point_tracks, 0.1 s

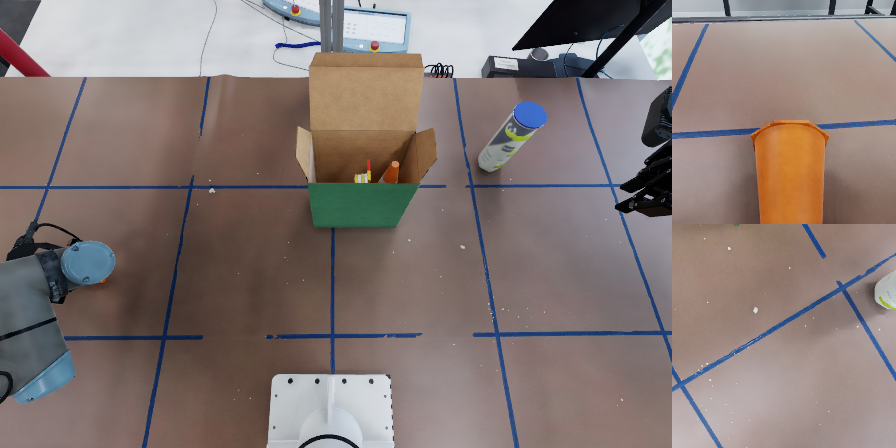R 492 -46 530, -1 35 94, 50 -81 31, 40. L -660 117 751, -74 16 65, 10 -93 35, 79. Camera 796, 1 -35 -94
0: (707.4, 157.8, 0.417)
1: (624.1, 211.2, 0.520)
2: (631.9, 183.0, 0.539)
10: (69.6, 269.8, 0.673)
11: (68.0, 253.2, 0.768)
12: (51.2, 293.9, 0.734)

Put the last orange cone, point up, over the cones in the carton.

0: (707.5, 157.9, 0.417)
1: (624.2, 211.1, 0.520)
2: (631.9, 183.2, 0.539)
10: (67.0, 270.5, 0.691)
11: (65.6, 254.2, 0.786)
12: (49.1, 293.7, 0.752)
